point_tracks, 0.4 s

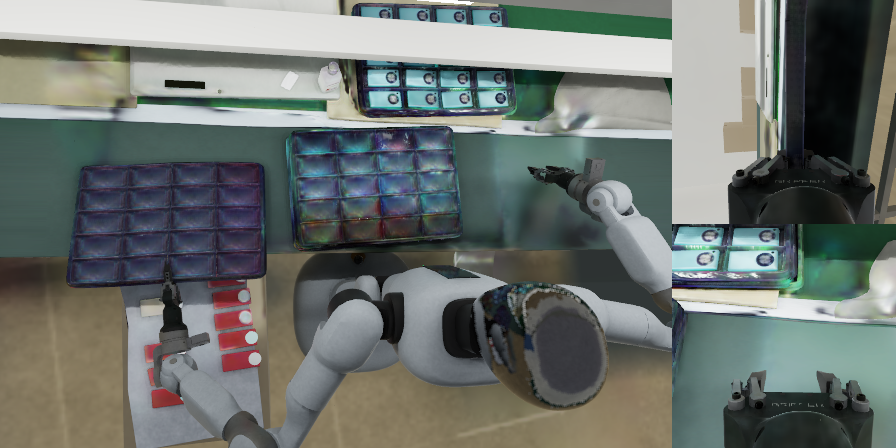R 644 -180 1354, -18 -40 90, 98 -6 16, 61. L -476 116 1209, -20 -93 30, -11 33 94, 13. Camera 1376, 15 -8 -98
0: (563.4, 178.9, 1.246)
1: (527.0, 168.0, 1.347)
2: (550.0, 166.9, 1.361)
10: (171.9, 306.9, 1.173)
11: (169.8, 266.4, 1.225)
12: (166.7, 263.6, 1.194)

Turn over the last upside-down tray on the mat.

0: (563.4, 178.8, 1.246)
1: (526.9, 167.8, 1.347)
2: (550.1, 166.7, 1.360)
10: (174.9, 306.3, 1.233)
11: (173.1, 268.5, 1.292)
12: (169.0, 264.7, 1.249)
